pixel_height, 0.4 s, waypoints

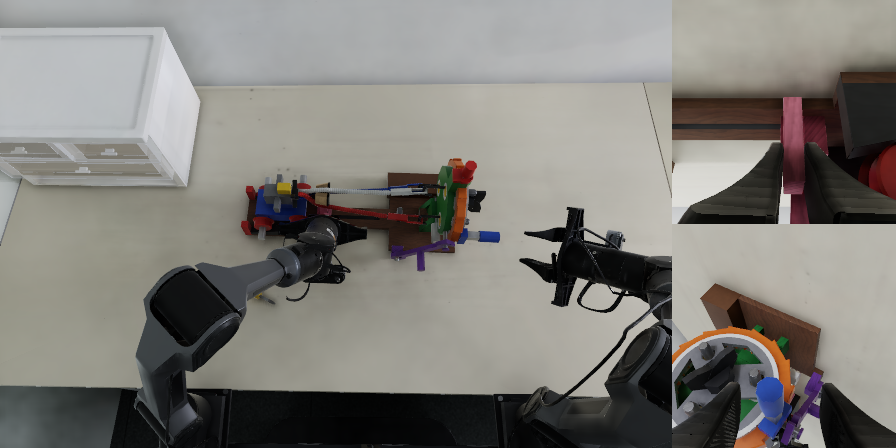R 311 858 293, -58 67 46, -12 49 -86, 41. L -59 938 379, 4 80 59, -100 0 7, 10. Camera 989, -4 93 37, 100 4 0

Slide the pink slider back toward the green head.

R532248131500500500501 L330222052500500500496
